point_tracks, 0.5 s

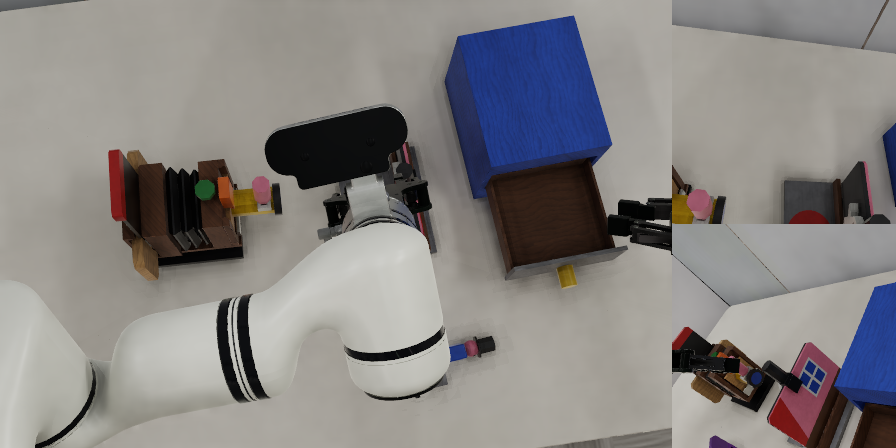R 274 -5 778, -84 -11 52, 52 -41 75, 30. L 37 -30 770, 3 -26 97, 98 -19 -8, 38. Camera 921, 0 -26 -97
0: (774.7, 234.0, 0.716)
1: (623.5, 229.4, 0.760)
2: (637.2, 207.9, 0.797)
10: (379.1, 224.6, 0.654)
11: (407.0, 184.9, 0.767)
12: (345.4, 197.1, 0.772)

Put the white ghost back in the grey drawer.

0: (774.6, 233.8, 0.716)
1: (623.3, 229.6, 0.759)
2: (637.1, 207.8, 0.797)
10: (407.3, 224.8, 0.649)
11: (431.2, 182.2, 0.762)
12: (368.9, 195.3, 0.766)
